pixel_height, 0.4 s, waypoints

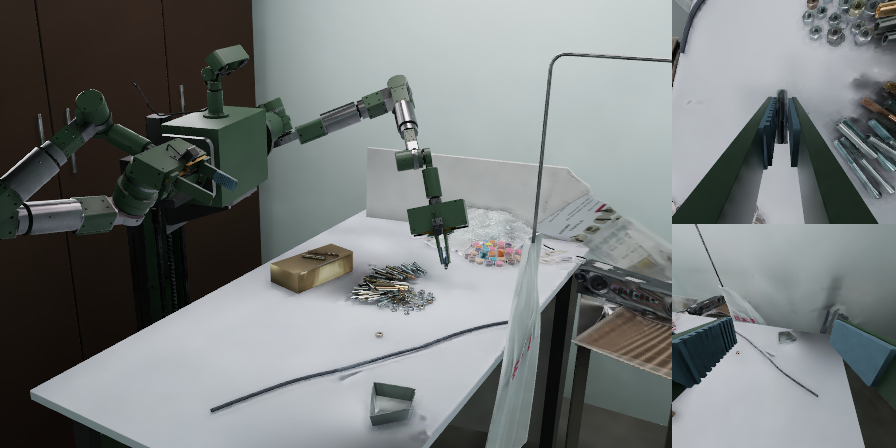R -227 426 1357, 87 37 -33, -36 1 -93, 86. L 293 766 1821, 15 88 -45, -94 27 21, 10. Camera 829, 0 34 94, 100 0 0

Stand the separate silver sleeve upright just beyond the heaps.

R219190403 L447263066531536467490
